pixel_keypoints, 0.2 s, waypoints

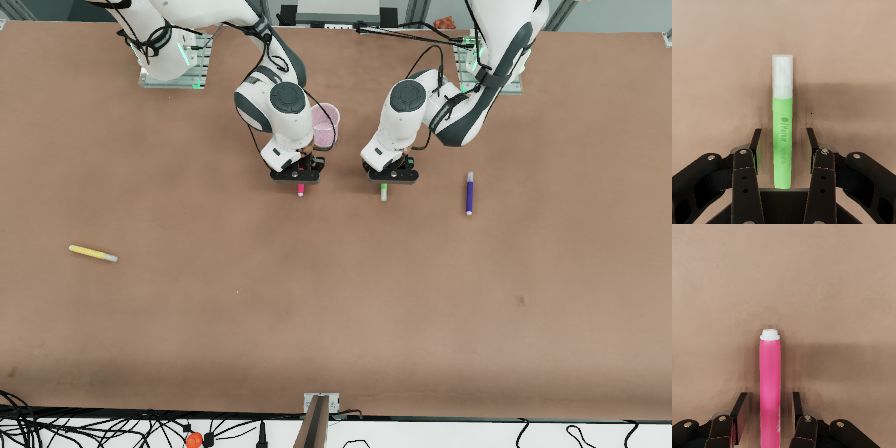R -100 -142 1018, -1 31 95, -100 -4 1, 40. L 139 -139 1010, -1 32 95, -100 -3 0, 40. Camera 932, 0 -32 -95

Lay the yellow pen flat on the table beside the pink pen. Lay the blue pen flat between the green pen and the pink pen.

R461392486477424488453423488 L555394489536426491560427491
